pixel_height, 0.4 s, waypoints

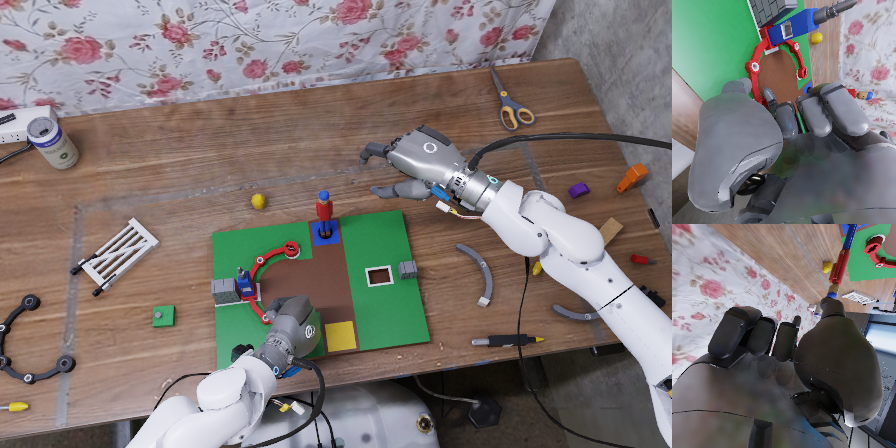R 63 795 501, -48 82 30, 36 50 -79, 40, tips -71 -140 226, -67 -191 229, -24 -140 128, -9 -151 127, 10 -155 115. L -108 977 283, -55 71 45, 62 -2 79, 22, tips -65 157 207, -64 187 207, -31 151 116, -11 156 108, 6 158 101. Camera 1037, 0 89 45, 100 0 0

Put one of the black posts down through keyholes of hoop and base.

R410171162472545513498t500500500i500500500 L278325060500500500502i500500500
